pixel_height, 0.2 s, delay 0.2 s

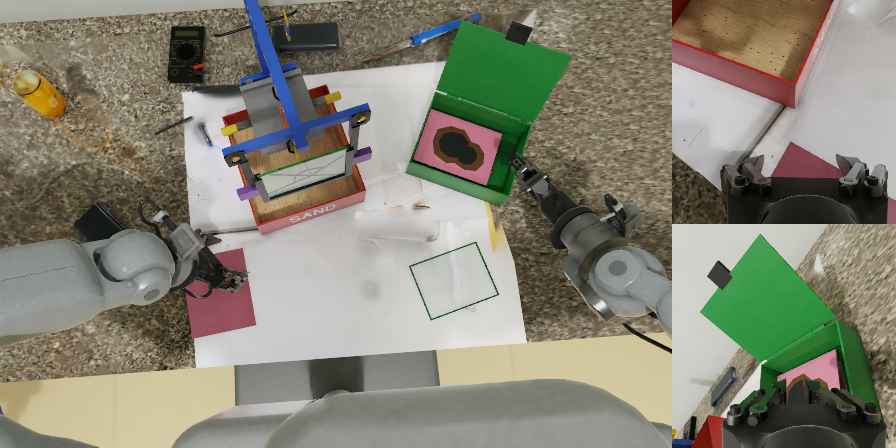R 311 917 347, -31 51 80, 63 74 -23, 21. L -191 1009 186, 29 92 25, 67 -1 -75, 82. Camera 1044, 0 97 24, 100 0 0

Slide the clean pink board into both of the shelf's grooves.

R512158128500500500501 L234260032500500501501
